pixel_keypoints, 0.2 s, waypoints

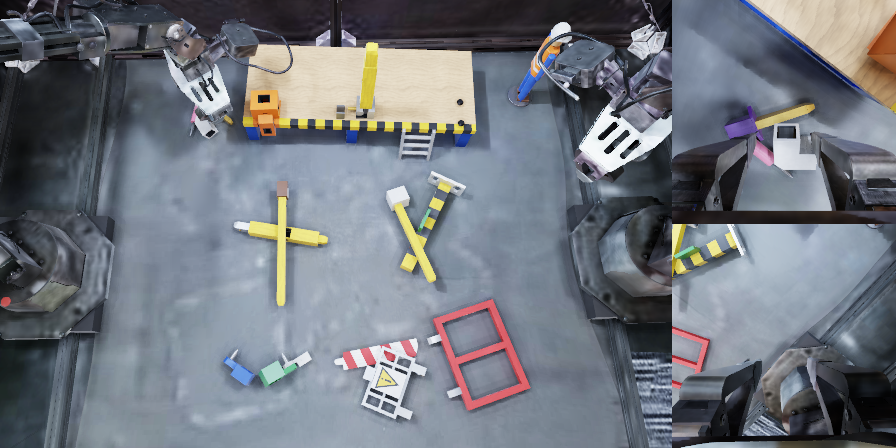R 336 -79 633, 0 31 95, 76 -62 20, 39. L -220 -202 854, 6 26 96, 55 80 -25, 43. Camera 787, 0 -31 -95

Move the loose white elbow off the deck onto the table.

R814337500741431499772387501 L354277510385350509370315507
